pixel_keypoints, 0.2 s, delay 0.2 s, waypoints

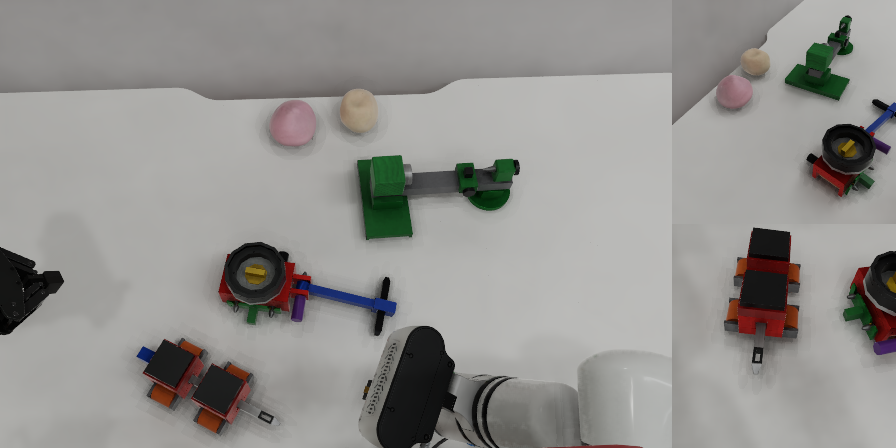R 43 179 717, -44 15 89, 34 -89 31, 8. L -274 56 649, 57 2 82, 52 76 -38, 0. Camera 796, 0 -45 -90

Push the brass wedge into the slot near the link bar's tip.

R578805501488775480497749477 L111598500221598500213574500
